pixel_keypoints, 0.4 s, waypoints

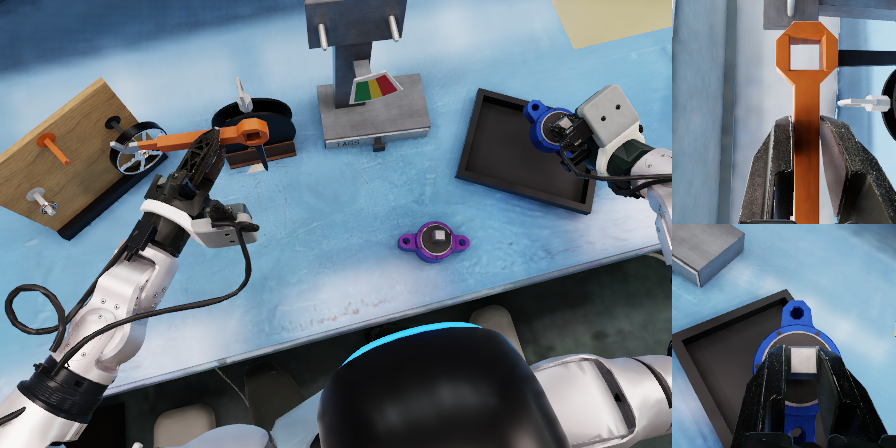R 312 -137 646, -36 -54 76, 77 -63 -9, 16. L -132 -90 515, 37 -87 34, 4 37 93, 14. Camera 720, 0 -28 -96

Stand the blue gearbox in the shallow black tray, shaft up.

R815390546737354548748344554 L327520500383385487378370512
